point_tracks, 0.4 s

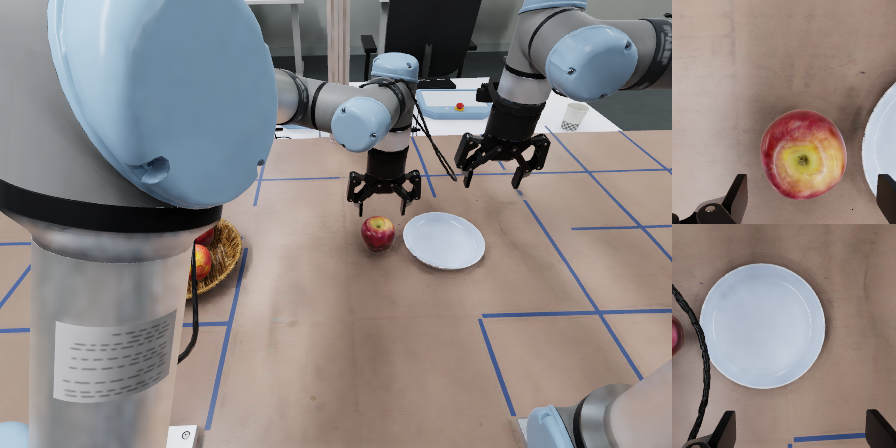R 292 -72 695, 0 74 68, 100 3 -4, 88. L 99 -22 798, 1 74 67, 100 -3 2, 88. Camera 625, -1 -74 -68
0: (509.7, 128.3, 0.614)
1: (461.1, 185.3, 0.697)
2: (518.5, 186.7, 0.693)
10: (385.9, 167.6, 0.717)
11: (405.8, 213.3, 0.799)
12: (356.6, 214.6, 0.797)

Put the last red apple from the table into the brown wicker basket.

0: (509.6, 128.3, 0.614)
1: (460.9, 185.3, 0.697)
2: (518.7, 186.7, 0.693)
10: (383.0, 181.0, 0.736)
11: (402.9, 224.4, 0.818)
12: (354.6, 225.6, 0.816)
